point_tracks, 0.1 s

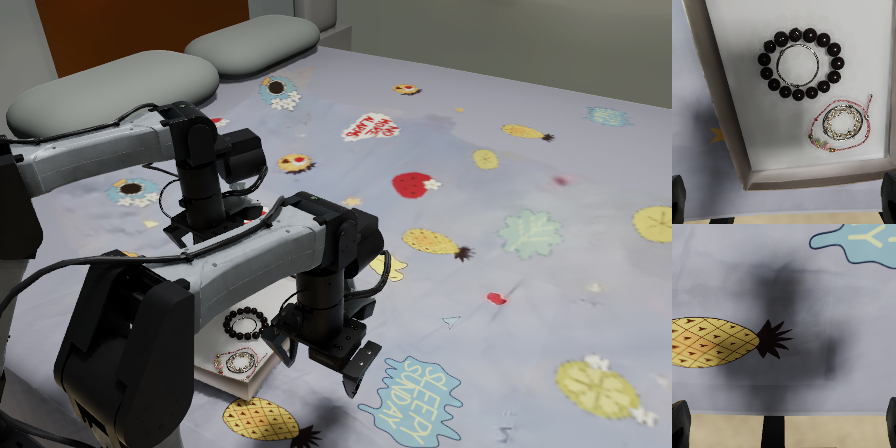R -20 201 711, -1 83 56, 86 30 -42, 98. L -200 65 867, 2 82 58, 83 31 -47, 98. Camera 976, 0 -82 -57
0: (320.2, 306.9, 0.644)
1: (285.6, 354.7, 0.736)
2: (359.1, 390.7, 0.686)
10: (203.6, 202.2, 0.798)
11: (241.7, 275.9, 0.840)
12: (190.6, 251.2, 0.895)

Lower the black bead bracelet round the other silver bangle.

0: (320.1, 306.9, 0.643)
1: (285.6, 354.6, 0.736)
2: (359.1, 390.6, 0.686)
10: (204.4, 203.6, 0.800)
11: (242.2, 277.3, 0.842)
12: (190.8, 252.4, 0.896)
